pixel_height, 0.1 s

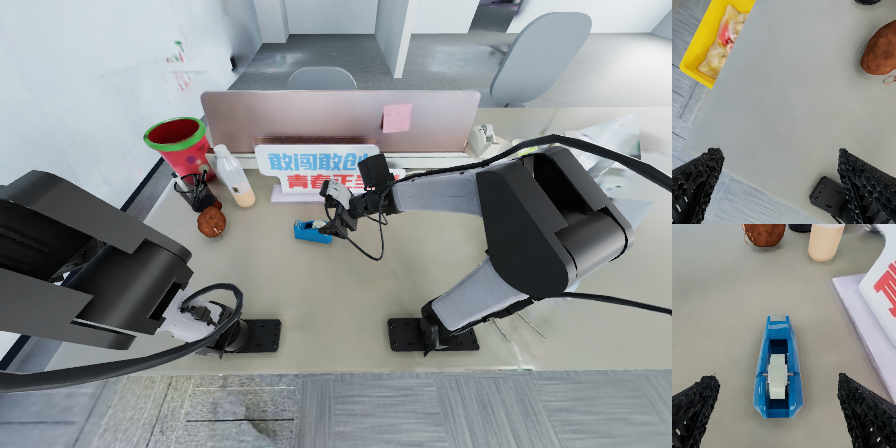R -29 466 362, -80 58 13, 16 0 99, 92. L -478 366 171, -16 94 29, 87 0 49, 92. Camera 558, 0 81 59, 100 0 0

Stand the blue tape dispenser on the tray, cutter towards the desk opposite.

R319223065500499500501 L086265192500500500501
